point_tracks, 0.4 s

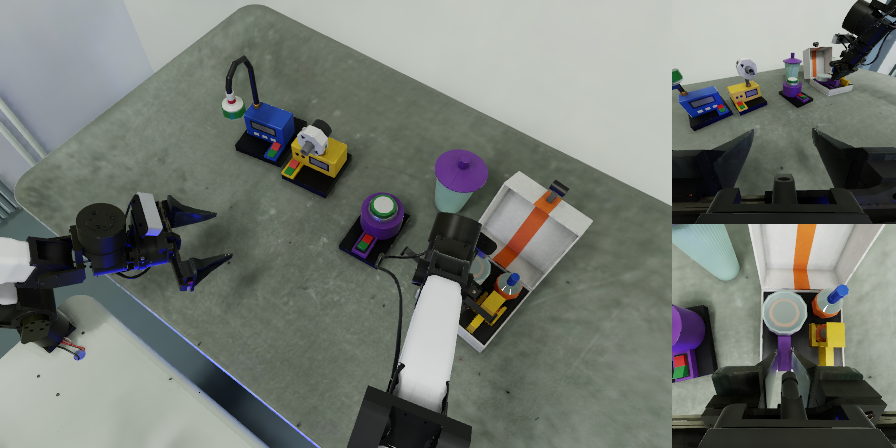R 191 107 812, 29 19 94, 71 61 -34, 18. L -199 21 808, 85 -16 50, 41 79 -46, 83. Camera 821, 0 -50 -87
0: (444.1, 281.9, 0.699)
1: (440.9, 280.3, 0.818)
2: (458.7, 294.9, 0.806)
10: (141.9, 249.5, 0.749)
11: (226.8, 261.6, 0.785)
12: (208.4, 212.5, 0.832)

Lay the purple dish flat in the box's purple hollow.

0: (443.7, 283.6, 0.705)
1: (444.2, 283.9, 0.822)
2: (455.1, 293.0, 0.814)
10: (142.0, 249.6, 0.748)
11: (227.0, 262.0, 0.785)
12: (208.4, 212.3, 0.832)
